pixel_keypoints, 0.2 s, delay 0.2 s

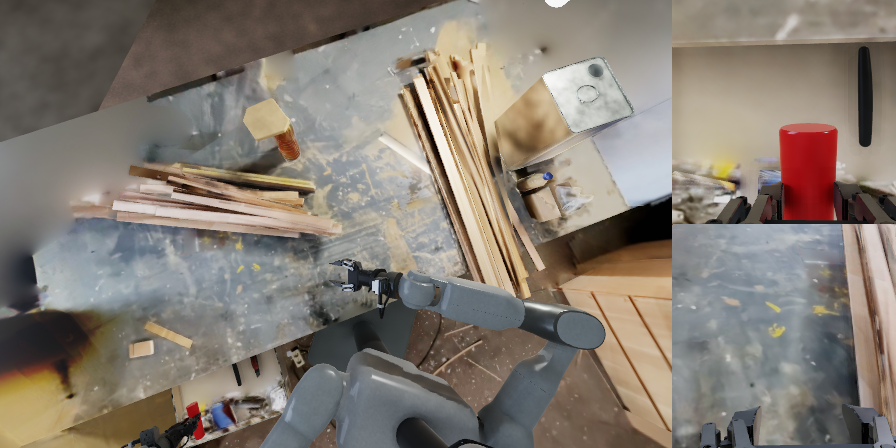R -14 163 935, -76 -2 65, -1 -100 -4, 58. L -513 699 1006, 0 16 99, 94 -34 5, 34. Camera 1185, 0 -18 -98

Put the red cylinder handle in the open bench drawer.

R525579500496591500496553500 L355791600374764588370768590
